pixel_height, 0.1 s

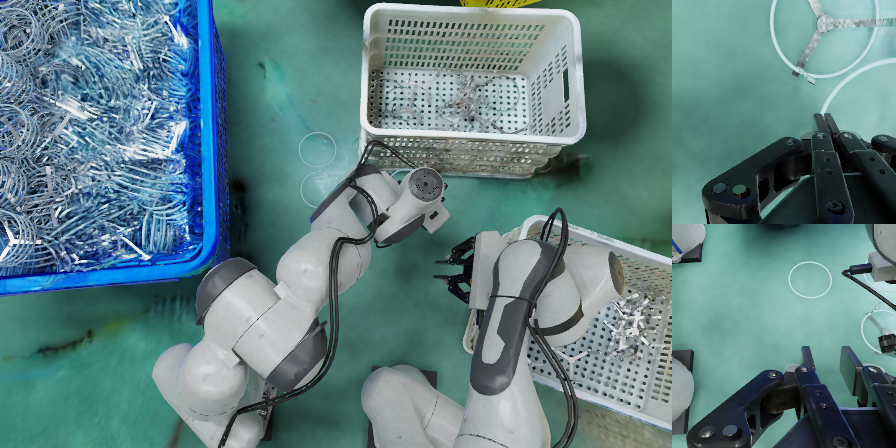R 200 1003 115, -64 76 10, 15 -1 99, 27. L 156 1226 308, 0 99 12, 7 -12 99, 3. Camera 1317, -2 98 21, 100 2 0

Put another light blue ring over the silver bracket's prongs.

R441270313500500500499 L386216101508500499497
